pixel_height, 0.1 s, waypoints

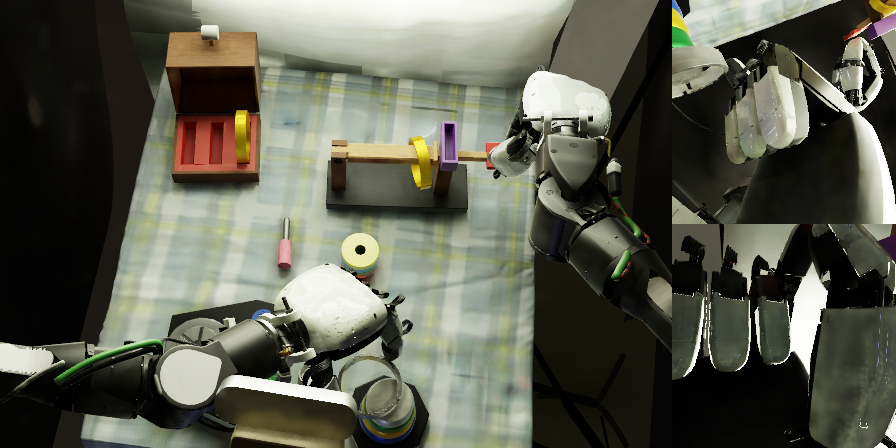R 195 907 530, -64 67 38, -52 -1 -85, 0, tips 42 83 63, 45 58 67, 27 75 4, 41 71 -10, 53 70 -27. L 30 922 261, 48 80 -37, 61 0 79, 66, tips 15 -118 84, 16 -26 86, 19 -74 17, 37 -73 8, 51 -74 -6. Camera 1016, 0 90 43, 100 0 0

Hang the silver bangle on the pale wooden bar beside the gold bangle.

R506149110500500500500t500501500i500501500 L374382098523512523491t500500500
